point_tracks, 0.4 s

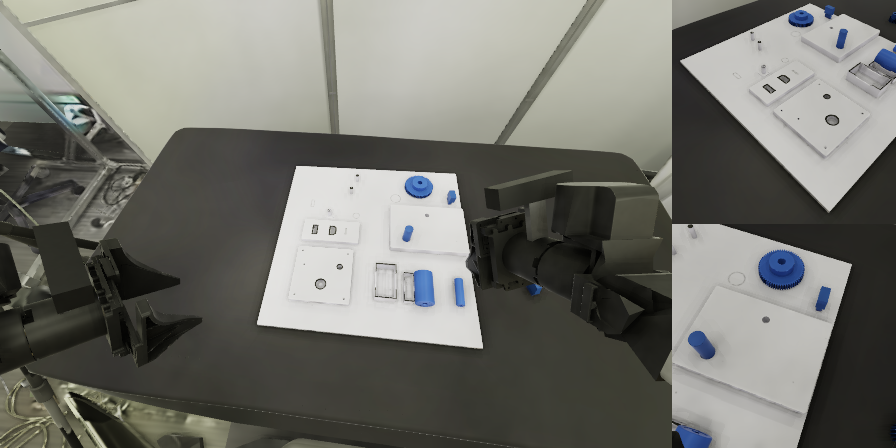R 241 64 462, -11 -18 98, 97 -24 7, 43. L -223 113 409, 68 -20 71, 65 61 -45, 74. Camera 515, -4 -54 -84
0: (544.8, 294.0, 0.345)
1: (465.6, 267.8, 0.460)
2: (501.5, 258.0, 0.464)
10: (70.6, 344.3, 0.324)
11: (195.9, 327.6, 0.388)
12: (169.3, 279.6, 0.430)

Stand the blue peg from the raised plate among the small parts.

0: (501.9, 262.7, 0.341)
1: (432.6, 248.9, 0.456)
2: (468.5, 239.4, 0.462)
10: (70.7, 344.3, 0.324)
11: (196.0, 327.5, 0.388)
12: (169.3, 279.6, 0.430)
